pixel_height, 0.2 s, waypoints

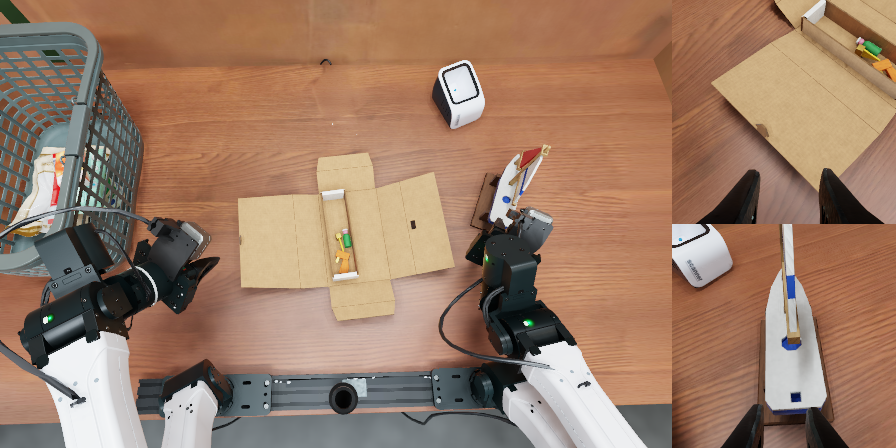R 307 671 225, 34 49 80, 90 6 -42, 20. L -211 603 150, 44 71 55, 78 0 -62, 27. Camera 793, 0 95 33, 100 0 0

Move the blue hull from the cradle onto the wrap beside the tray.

R501230105497496495501 L205258190501501500501
